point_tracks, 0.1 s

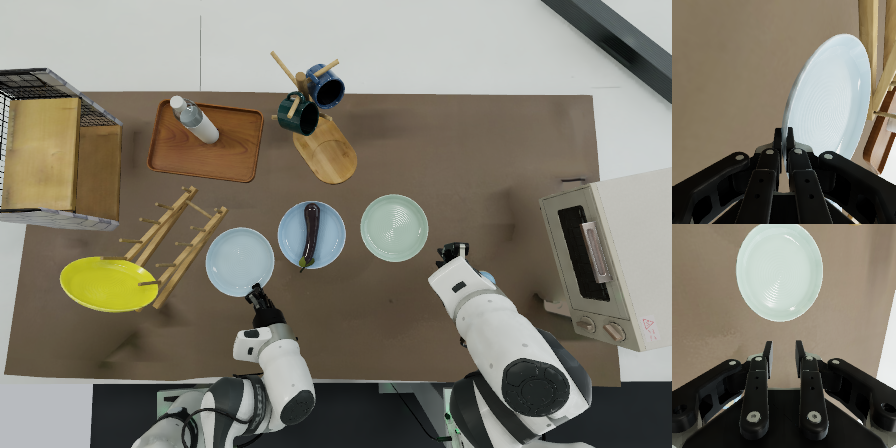R 228 73 665, 2 -31 95, 5 -95 -31, 27. L -210 172 835, -41 -48 77, -39 -68 -63, 6. Camera 866, 0 -12 -99
0: (463.6, 286.4, 0.551)
1: (441.3, 268.3, 0.672)
2: (444.6, 248.3, 0.658)
10: (268.4, 321.0, 0.742)
11: (254.9, 285.7, 0.826)
12: (260.2, 291.1, 0.843)

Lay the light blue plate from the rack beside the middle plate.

0: (463.5, 286.5, 0.551)
1: (441.2, 268.5, 0.672)
2: (444.6, 248.1, 0.658)
10: (268.4, 320.3, 0.740)
11: (253.3, 283.3, 0.819)
12: (261.6, 291.5, 0.845)
